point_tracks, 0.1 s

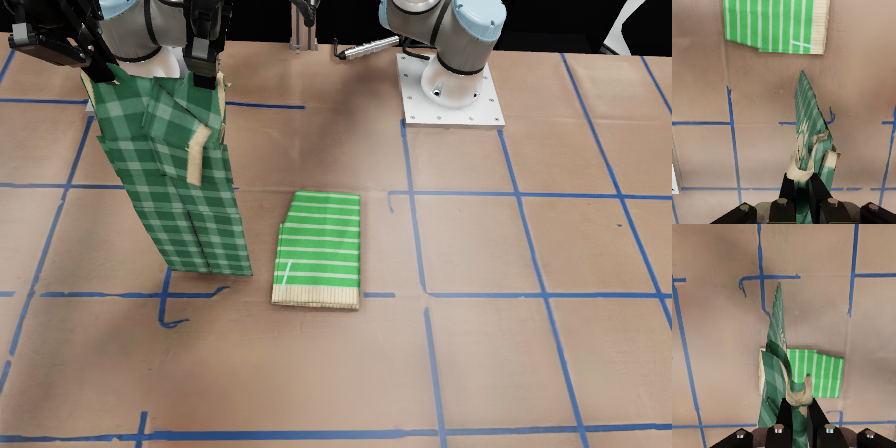R -241 -161 460, 14 50 86, 1 -87 50, 12. L -136 -157 469, -28 46 84, 1 88 -48, 12. Camera 810, 7 -50 -86
0: (13.3, -52.0, 0.357)
1: (97.9, 78.4, 0.452)
2: (106.2, 57.0, 0.468)
10: (211.2, -34.5, 0.368)
11: (204.1, 85.2, 0.461)
12: (208.0, 63.6, 0.476)

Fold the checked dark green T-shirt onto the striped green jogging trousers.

0: (15.4, -66.4, 0.340)
1: (104.5, 68.0, 0.438)
2: (109.9, 54.2, 0.448)
10: (221.6, -49.0, 0.350)
11: (212.5, 74.8, 0.446)
12: (215.1, 60.8, 0.455)
